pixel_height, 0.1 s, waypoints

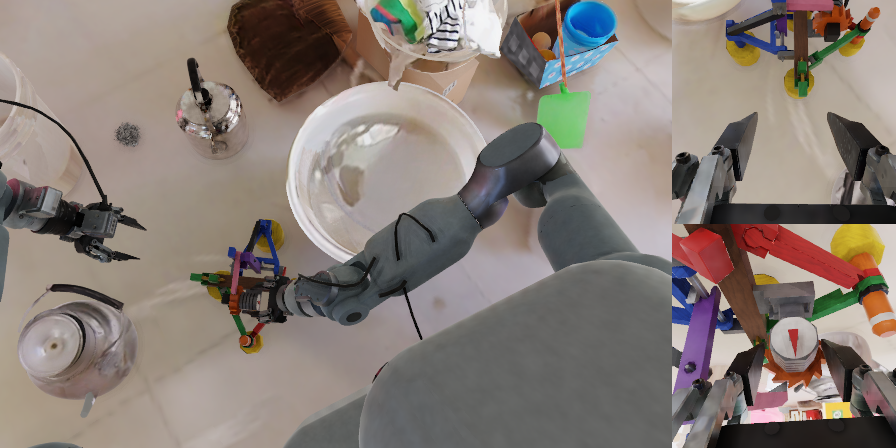R -180 1027 163, -67 73 7, -10 1 -100, 49. L -384 895 255, 50 87 -3, -10 3 -99, 57. Camera 1198, 0 95 31, 100 0 0

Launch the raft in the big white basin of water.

R249301166500500502499 L139243302500500500501
